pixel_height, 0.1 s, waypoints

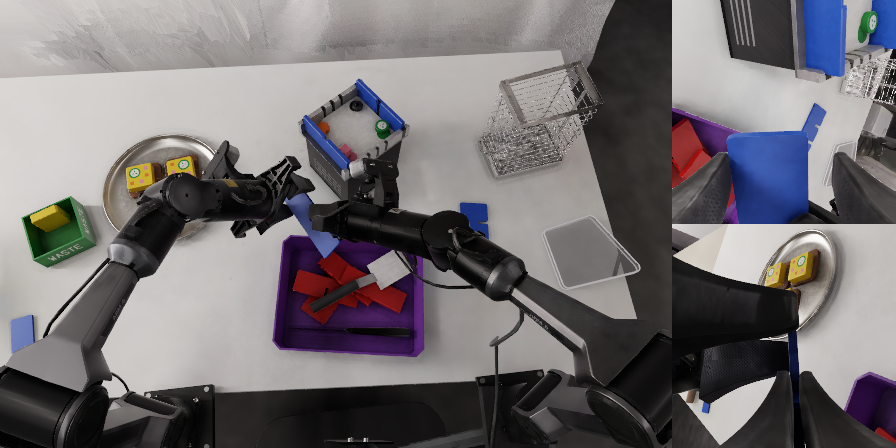R -42 671 295, -79 47 40, 61 71 36, 5. L -82 676 322, 60 72 36, 61 -70 39, 56. Camera 906, -2 93 38, 100 2 0

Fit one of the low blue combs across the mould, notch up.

R320211236500500500495 L282200247499500500501
